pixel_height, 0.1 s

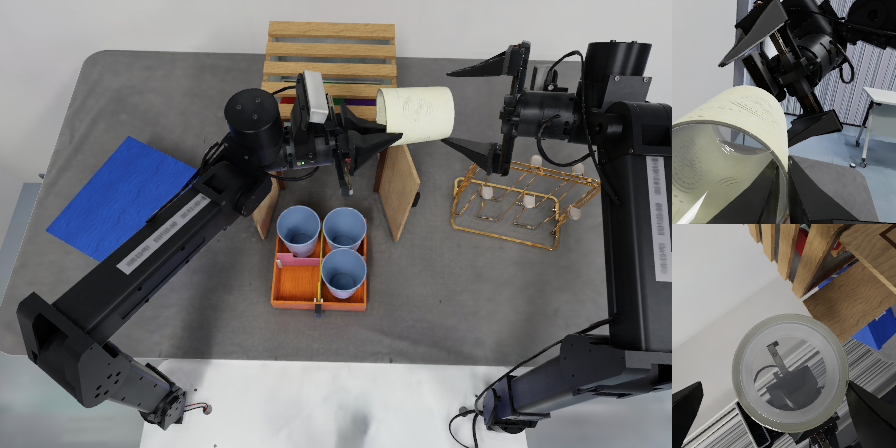R 161 465 375, -90 29 32, 5 80 -60, 86. L 79 475 340, 99 0 16, 16 -13 -98, 5. Camera 855, 1 92 40, 100 -1 0

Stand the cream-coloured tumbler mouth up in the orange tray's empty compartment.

R467112392499501499499 L388135383502500499495
